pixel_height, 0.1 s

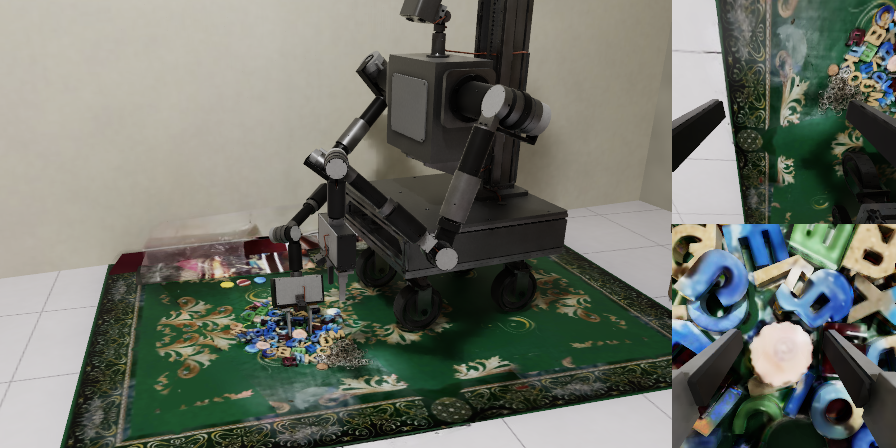R -108 918 1582, 7 93 -36, -94 -6 -32, 54. L 1 628 1284, 0 100 2, -30 -2 95, 82. Camera 945, 0 34 94, 100 0 0

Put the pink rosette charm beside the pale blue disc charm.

R300331025500500500499 L336287318
